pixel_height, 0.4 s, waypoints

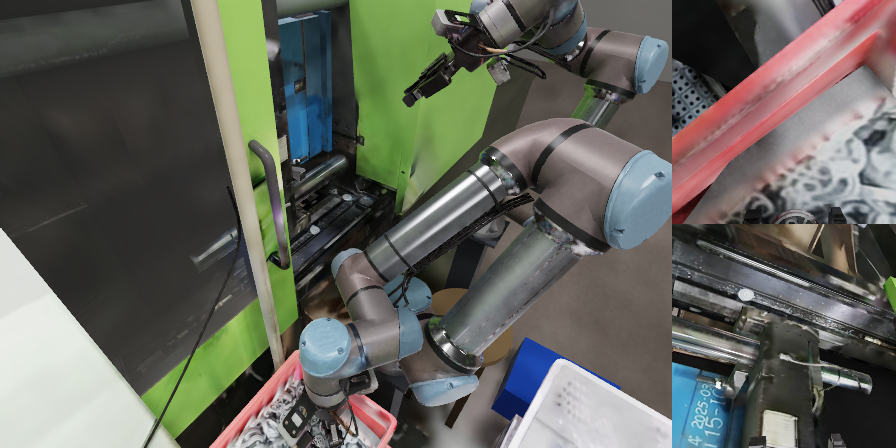R 154 261 722, -68 71 18, -25 0 -97, 38. L -15 770 280, 0 100 0, 24 0 -97, 39. Camera 780, 0 64 76, 100 0 0

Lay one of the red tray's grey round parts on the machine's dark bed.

R410096519500500500501 L329424008500500500496
